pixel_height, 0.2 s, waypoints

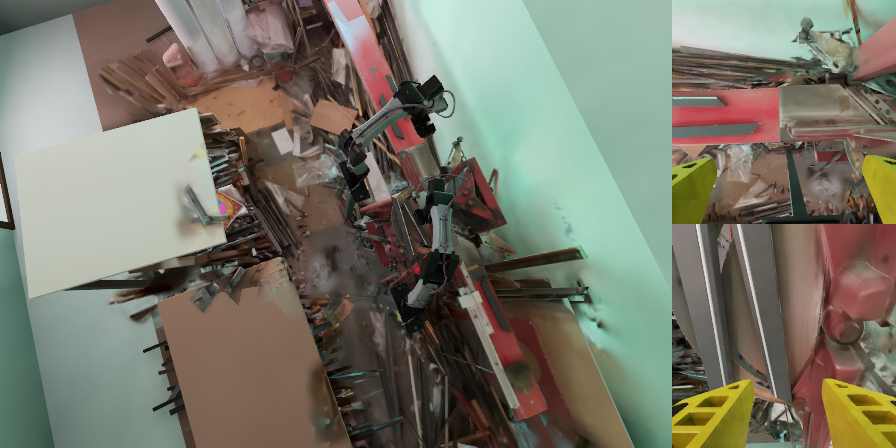R 378 1302 264, 7 99 -8, 93 -3 37, 45. L 330 1101 607, 43 89 14, 36 -2 -93, 94. Camera 1397, 0 98 18, 100 0 0

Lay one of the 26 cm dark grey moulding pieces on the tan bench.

R422217084498493503499
